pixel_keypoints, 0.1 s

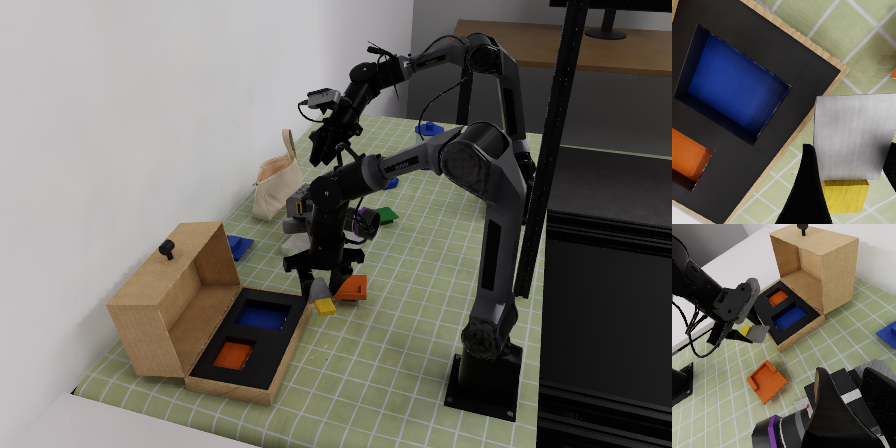R -33 -137 1255, -42 81 -41, -68 1 73, 26. L -31 119 1087, -15 81 57, 93 -9 36, 46. Camera 745, 0 -86 -52

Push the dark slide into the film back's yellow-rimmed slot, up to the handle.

R510338513489390506475397513 L488492508478560510469563523
